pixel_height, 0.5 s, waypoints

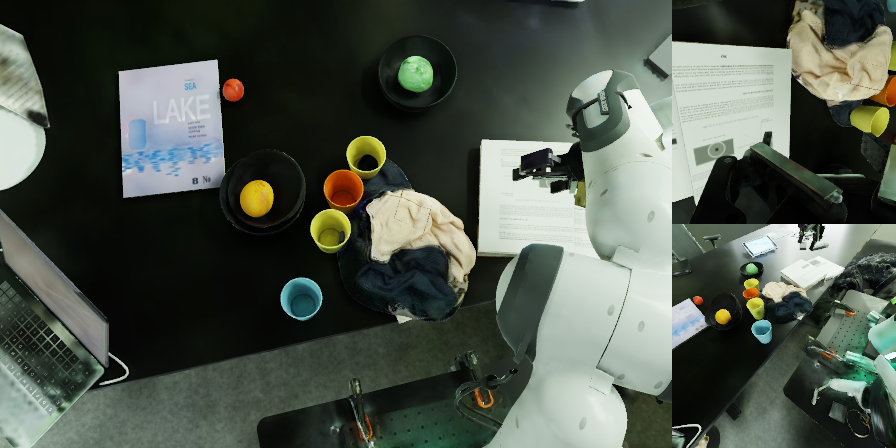R 352 1198 454, -50 87 4, -86 -50 7, 88. Camera 1384, 0 95 30, 100 0 0

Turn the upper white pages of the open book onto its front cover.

done
